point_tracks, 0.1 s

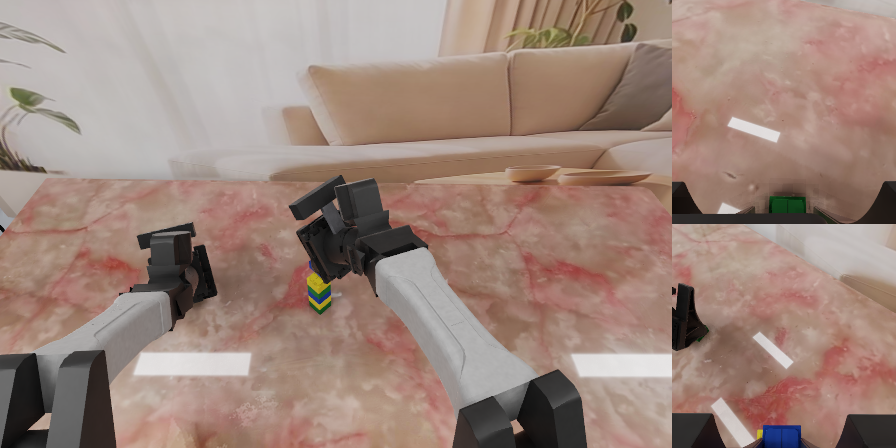R -24 73 714, -53 2 85, 72 -52 46, 28. L -292 136 812, -25 -8 96, 94 -24 23, 50. Camera 709, 0 -68 -73
0: (361.6, 269.7, 0.612)
1: (312.9, 272.2, 0.703)
2: (332.5, 257.0, 0.725)
10: (186.8, 306.9, 0.696)
11: (210.7, 285.6, 0.820)
12: (175.5, 295.3, 0.804)

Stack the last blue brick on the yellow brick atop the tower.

0: (357.9, 275.8, 0.619)
1: (312.1, 277.6, 0.711)
2: (327.3, 265.8, 0.729)
10: (187.9, 308.7, 0.700)
11: (212.3, 288.1, 0.824)
12: (177.3, 297.1, 0.808)
